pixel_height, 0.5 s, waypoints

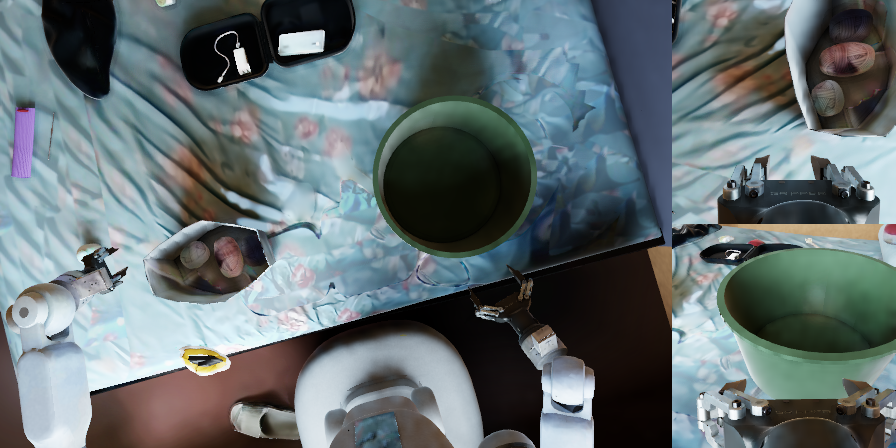R 303 1284 -77, -40 61 68, 86 0 51, 103. L -559 1217 -38, 3 96 28, 36 25 -90, 46. Camera 1488, -5 100 4, 100 5 0

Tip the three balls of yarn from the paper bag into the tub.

L139257268495472452498
